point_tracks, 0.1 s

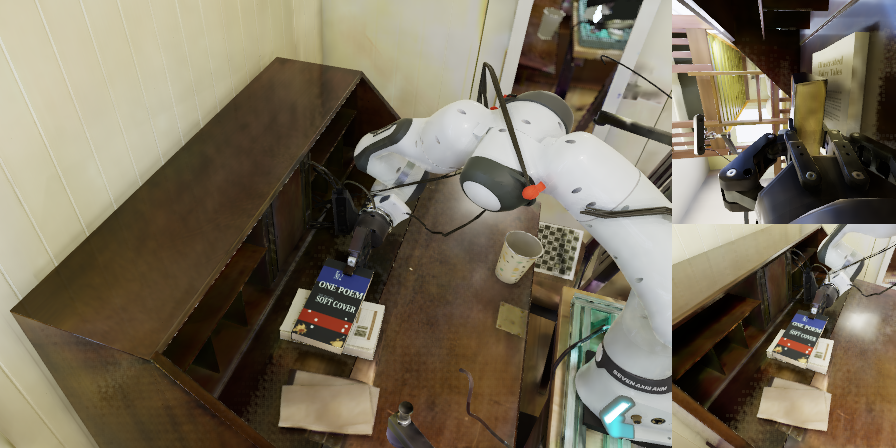R 29 111 1108, -37 70 -62, 5 68 73, 30. Camera 901, 0 -74 -67
0: (367.7, 236.0, 1.182)
1: (348.9, 268.5, 1.090)
2: (349.7, 282.6, 1.127)

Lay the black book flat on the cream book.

0: (366.3, 239.4, 1.192)
1: (347.7, 275.7, 1.109)
2: (348.0, 282.7, 1.129)
